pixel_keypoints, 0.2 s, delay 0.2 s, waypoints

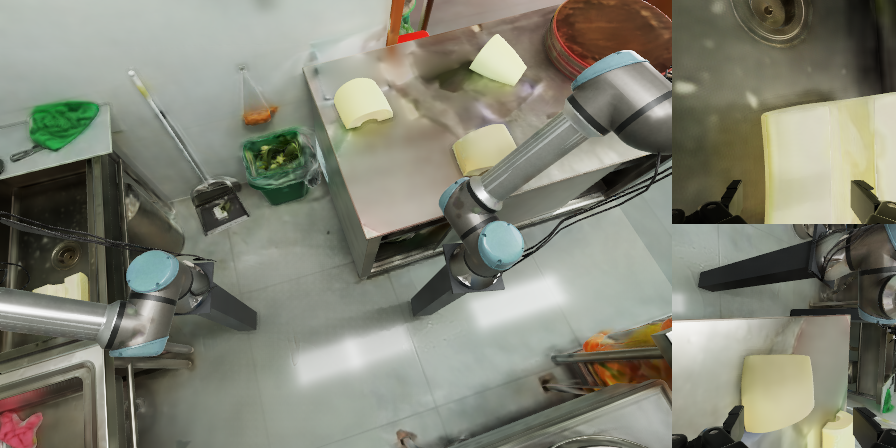R 798 -319 1052, -76 36 55, -62 -12 -78, 88. L -1048 287 1241, 42 21 88, 88 -34 -34, 87. Camera 1331, -1 -38 -92

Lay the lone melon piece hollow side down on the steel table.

R815307500766349497765332504 L174620522220617526209625514
